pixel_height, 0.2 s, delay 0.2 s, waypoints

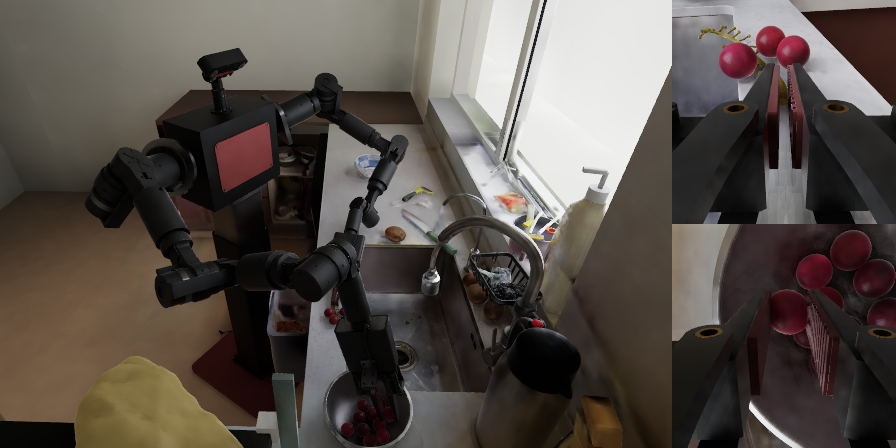R 103 759 451, 27 94 -21, -93 31 19, 21. L -1 808 810, -20 28 -94, -98 0 21, 5. Camera 824, 0 57 82, 100 0 0

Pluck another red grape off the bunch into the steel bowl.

R388417056500501499499 L336299016499501500495
